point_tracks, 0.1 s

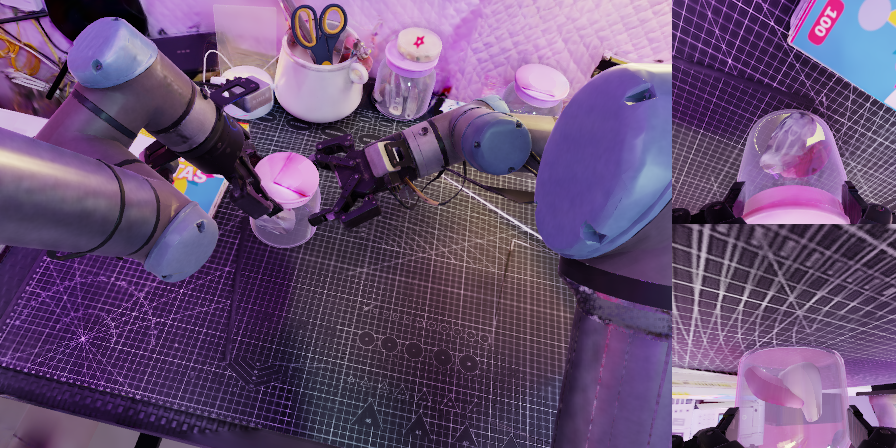R -52 -40 837, -93 36 7, 27 81 -53, 88. L -96 -52 798, 43 38 82, -29 -80 52, 78. Camera 729, 9 -57 -82
0: (375.9, 168.1, 0.828)
1: (293.0, 170.3, 0.865)
2: (309.9, 226.3, 0.809)
10: (218.5, 146.8, 0.699)
11: (261.5, 162.7, 0.823)
12: (277.1, 215.0, 0.772)

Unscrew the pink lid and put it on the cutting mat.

0: (376.0, 168.2, 0.828)
1: (293.1, 170.4, 0.865)
2: (310.1, 226.4, 0.809)
10: (225.1, 162.1, 0.685)
11: (256.1, 172.9, 0.810)
12: (285.6, 212.0, 0.775)
